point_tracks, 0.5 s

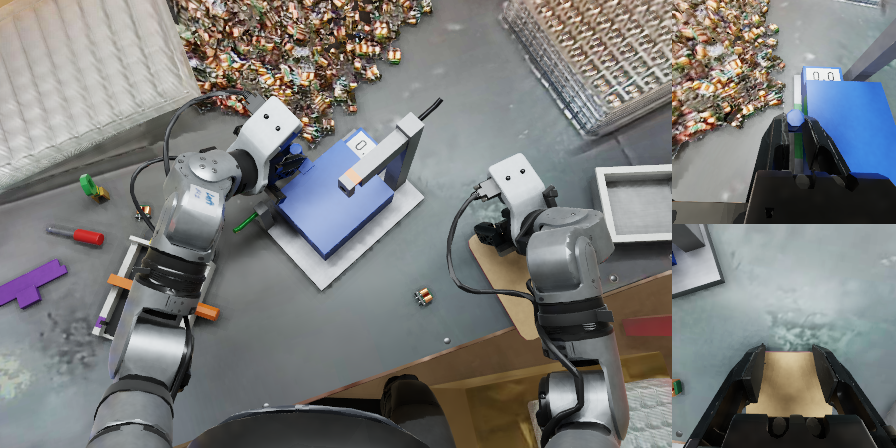R 217 -4 736, -19 -11 98, 90 -43 13, 50. L -52 -92 713, 55 -29 79, 68 71 -21, 16. Camera 718, 0 -28 -96
0: (547.6, 232.0, 0.619)
1: (474.6, 232.5, 0.732)
2: (519.4, 210.3, 0.741)
10: (231.9, 173.8, 0.619)
11: (305.0, 163.1, 0.709)
12: (286.8, 144.4, 0.717)

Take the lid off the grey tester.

0: (555.2, 240.0, 0.616)
1: (480.6, 239.3, 0.728)
2: (525.2, 217.7, 0.737)
10: (231.8, 173.9, 0.619)
11: (300.9, 158.9, 0.711)
12: (290.7, 148.5, 0.715)
